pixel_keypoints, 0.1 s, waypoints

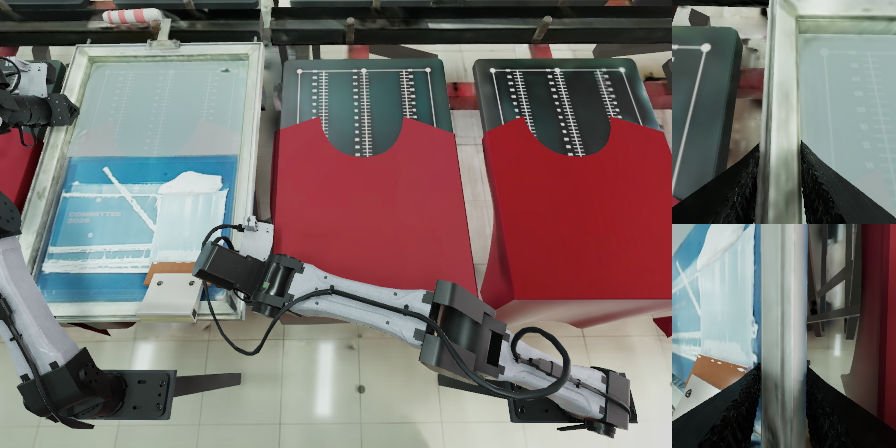R -196 79 730, -45 -9 89, 87 18 46, 42. L -622 -263 852, -1 -29 96, 100 -1 0, 35. Camera 714, -1 -36 -93

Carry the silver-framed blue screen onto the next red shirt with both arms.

R416579491397557505406559479 L191331496237331497229332497
